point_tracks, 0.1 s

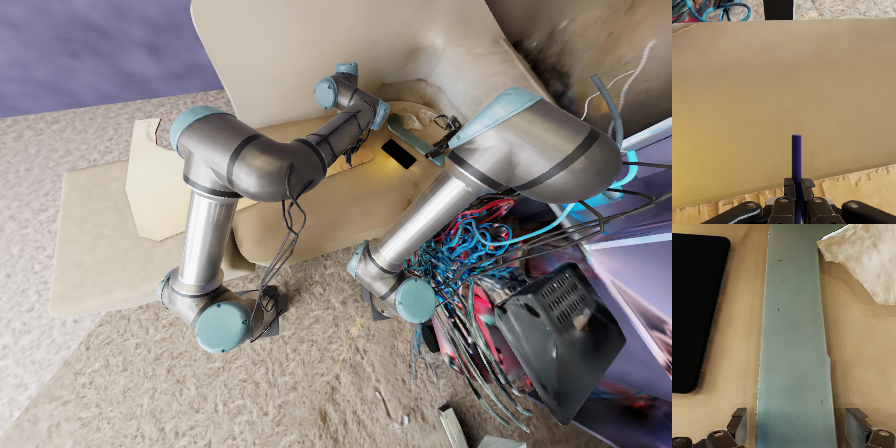R 460 -354 914, -33 4 94, 64 -72 26, 78. L 54 -282 822, 6 70 71, -97 21 -12, 7. Camera 752, 6 -30 -95
0: (453.3, 139.8, 0.801)
1: (425.4, 157.5, 0.902)
2: (435.6, 145.1, 0.927)
10: (347.9, 130.7, 0.736)
11: (345.3, 160.1, 0.820)
12: (351.3, 159.1, 0.823)

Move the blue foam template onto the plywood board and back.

0: (453.6, 139.6, 0.801)
1: (427.8, 154.8, 0.906)
2: (433.8, 147.5, 0.921)
10: (347.9, 130.7, 0.736)
11: (346.1, 160.0, 0.820)
12: (350.6, 159.2, 0.823)
